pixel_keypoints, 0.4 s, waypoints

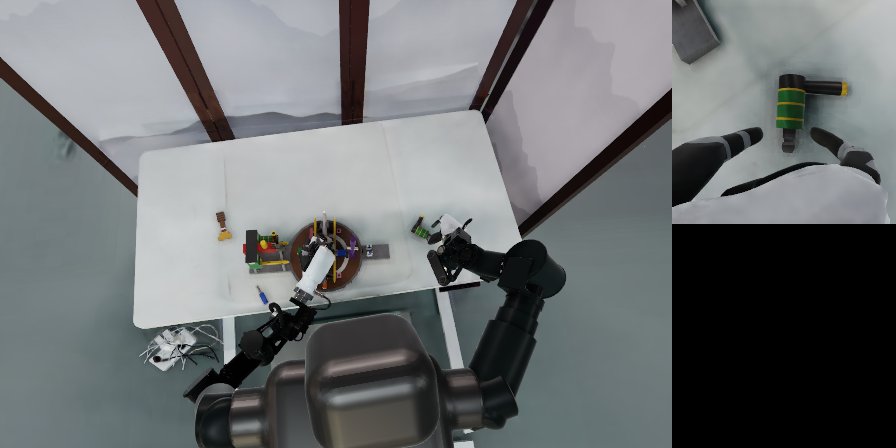R 286 24 1266, -48 21 85, 45 -78 45, 37, tips -31 127 185, -37 179 193, -34 130 137, -57 133 135, -75 133 133. L -61 39 1154, -28 -63 72, 92 -40 1, 27, tips 47 128 182, 54 171 190, 48 129 136, 70 130 131, 89 132 128. Camera 1244, -2 -36 -93

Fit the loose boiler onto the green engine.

R620500504587524502596499505t500500500i500500500 L490567500487515500469527500t500500500i500500500r500500500
